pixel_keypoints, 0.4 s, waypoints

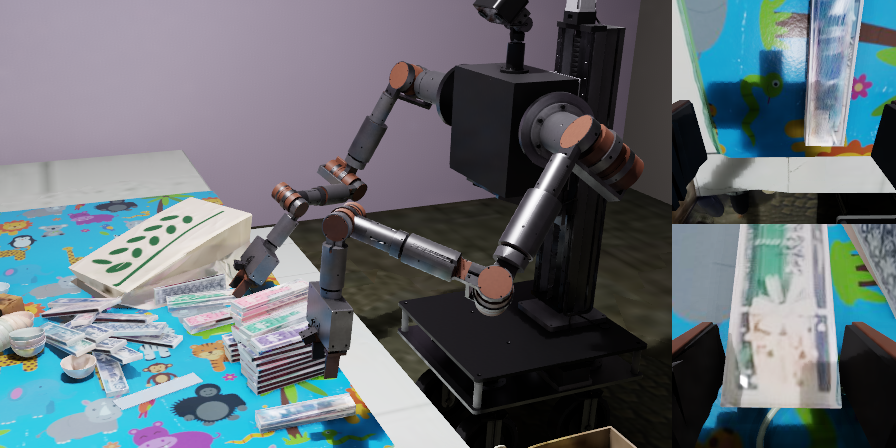R -274 179 2161, -62 78 10, -27 -33 90, 50. L -23 274 1552, -9 95 31, -32 -32 89, 72. Camera 946, 0 -94 -34

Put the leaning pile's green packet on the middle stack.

R428539497404596499400584495 L494623500482690498495721502
